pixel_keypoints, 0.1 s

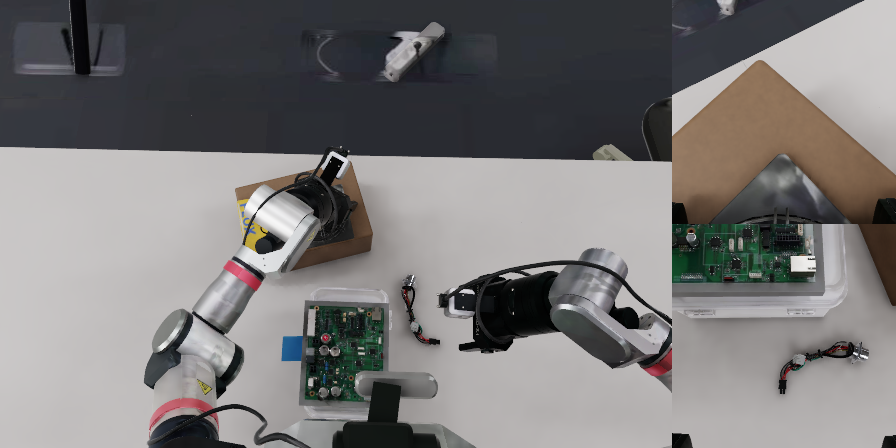R 225 158 1003, -49 26 83, 6 -94 33, 88. L -9 -58 1242, 33 -21 92, 85 48 -20, 87. Camera 1261, -1 -36 -93

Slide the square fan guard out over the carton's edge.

L472477499517480499471442500
